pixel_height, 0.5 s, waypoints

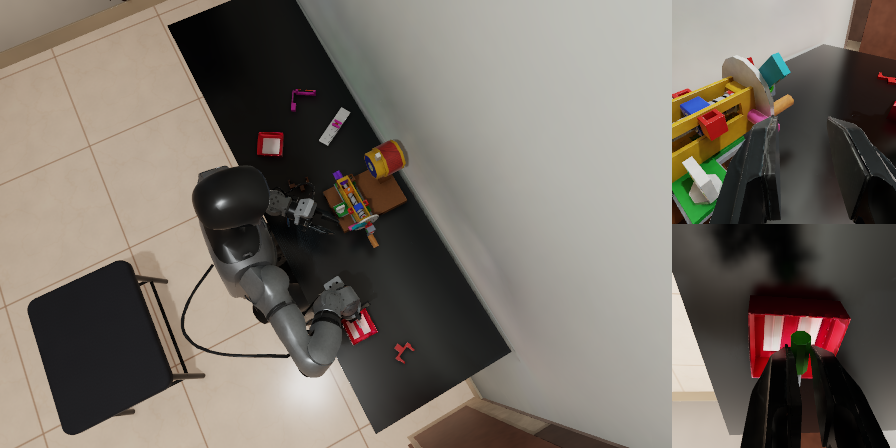R 43 1190 85, 14 98 -13, 83 -5 55, 10. L -8 1131 318, 93 13 -35, -35 0 -94, 29. Camera 1257, 0 96 28, 100 0 0

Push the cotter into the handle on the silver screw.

R353287084535439489490 L334227126500500500499
